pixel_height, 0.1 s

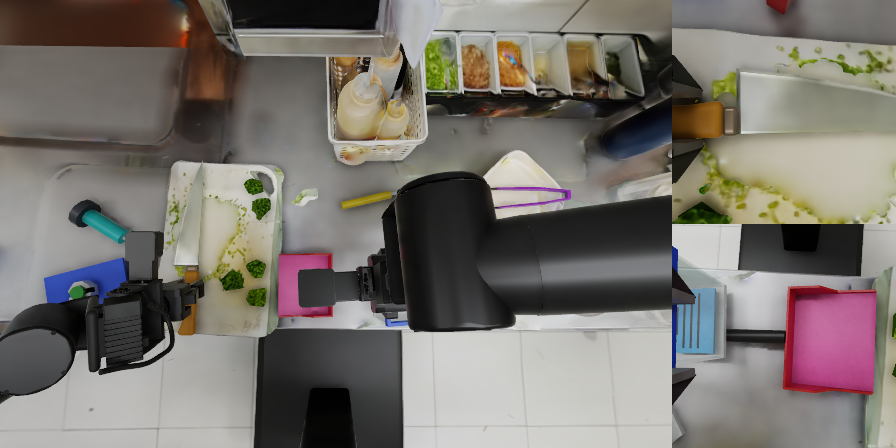R 78 565 -22, -4 100 -4, -6 4 100, 48. L -289 679 -34, 0 98 21, 100 0 1, 33. Camera 707, 1 99 14, 100 -1 0

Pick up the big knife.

R369283137496500502498 L189287028500500500495
